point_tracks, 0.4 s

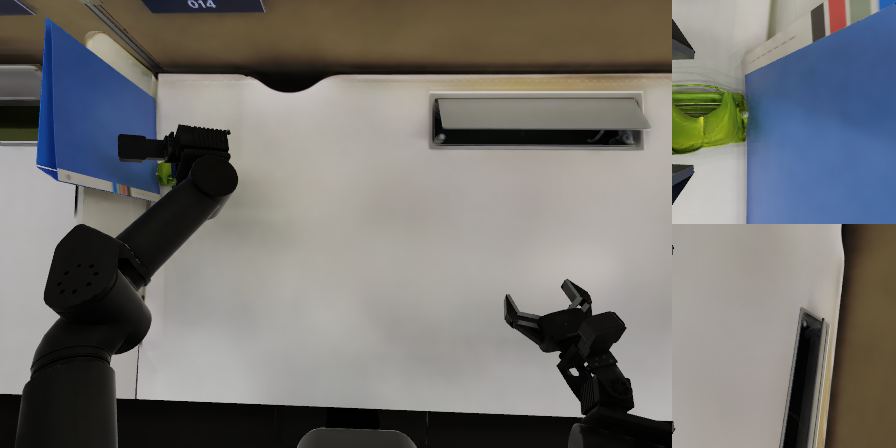R 379 117 701, -18 -72 67, 97 -25 -1, 107. L -367 -125 837, -56 11 82, -8 -99 8, 77. Camera 868, -4 -7 -100
0: (569.1, 342.3, 0.620)
1: (499.5, 292.4, 0.702)
2: (563.1, 276.2, 0.700)
10: (189.1, 156.5, 0.738)
11: (176.6, 149.6, 0.840)
12: (178.5, 190.7, 0.833)

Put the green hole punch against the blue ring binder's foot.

10: (197.4, 164.1, 0.675)
11: (187.8, 144.4, 0.774)
12: (176.2, 188.3, 0.769)
